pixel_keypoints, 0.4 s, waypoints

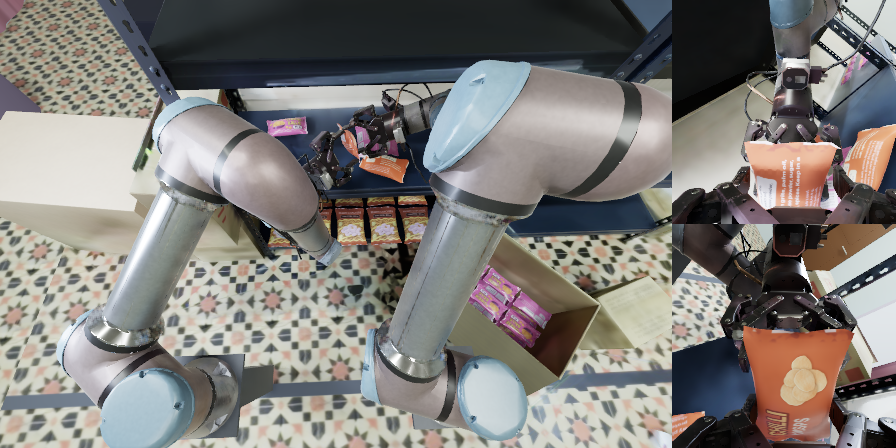R 38 -246 838, -90 20 39, -40 -75 -53, 74. L 40 -222 804, 70 -65 30, 45 73 51, 88. Camera 747, 1 -43 -90

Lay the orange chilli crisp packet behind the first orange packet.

R561355482526386490518368502 L442439409481440457466385480
